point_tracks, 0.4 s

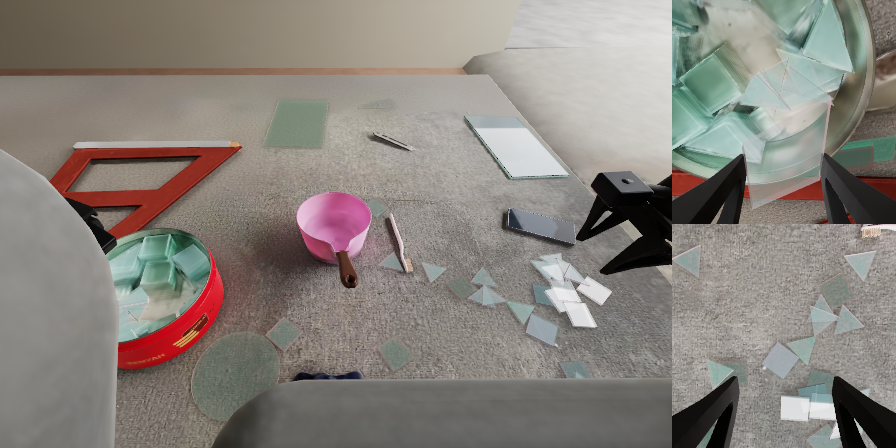R 378 39 480, -43 64 64, -4 -72 69, 59. L -405 63 530, 0 70 72, -40 66 -64, 47. Base. Camera 603, 0 -70 -72
0: (689.2, 193.2, 0.403)
1: (614.2, 273.7, 0.452)
2: (582.2, 231.1, 0.507)
10: (33.4, 208.9, 0.444)
11: (63.6, 279.6, 0.509)
12: (100.5, 249.0, 0.552)
base: (0.000, 0.000, 0.000)

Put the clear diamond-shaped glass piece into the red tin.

0: (689.1, 193.2, 0.403)
1: (614.5, 274.1, 0.452)
2: (581.9, 230.9, 0.507)
10: (43.0, 217.7, 0.458)
11: (73.6, 283.8, 0.525)
12: (105.6, 256.3, 0.564)
base: (0.000, 0.000, 0.001)
